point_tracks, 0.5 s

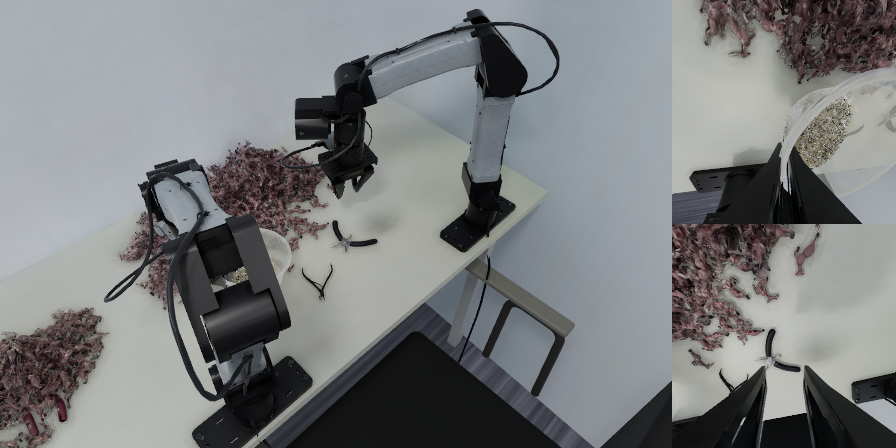R 21 -72 1016, -2 65 76, 89 -33 31, 39. L -198 99 855, 12 61 78, 66 -64 39, 8. Camera 787, 0 -69 -72
0: (348.6, 144.1, 0.925)
1: (333.5, 193.6, 1.007)
2: (358.8, 184.7, 1.025)
10: (199.6, 240.7, 0.761)
11: (228.7, 275.3, 0.860)
12: (216.8, 286.1, 0.850)

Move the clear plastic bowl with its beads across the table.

0: (337.8, 167.5, 0.937)
1: (326.2, 215.8, 1.016)
2: (350.0, 208.3, 1.031)
10: (164.2, 264.7, 0.720)
11: (199.8, 297.8, 0.819)
12: (190.1, 305.9, 0.813)
